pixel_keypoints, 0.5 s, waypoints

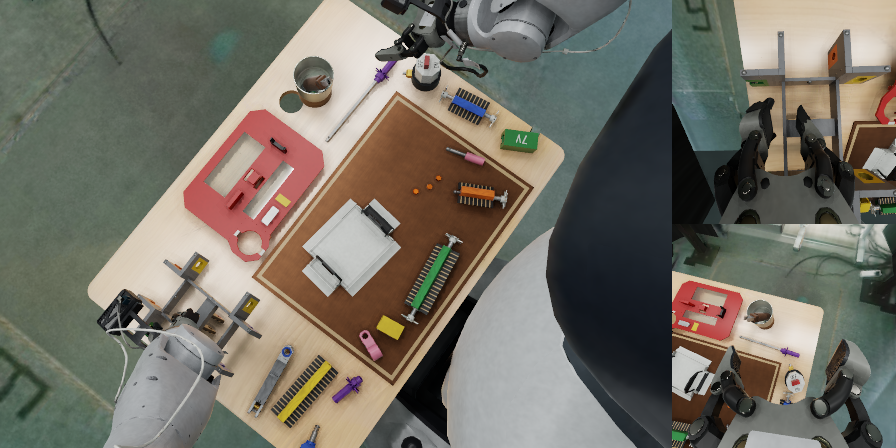R 89 -339 963, -74 -20 64, 37 -92 14, 121. L -290 182 1022, -32 -6 95, 59 -80 14, 27. Camera 1109, 0 -17 -98

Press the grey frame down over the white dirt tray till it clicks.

R613199500537256500566151500 L342669530345631526331659527
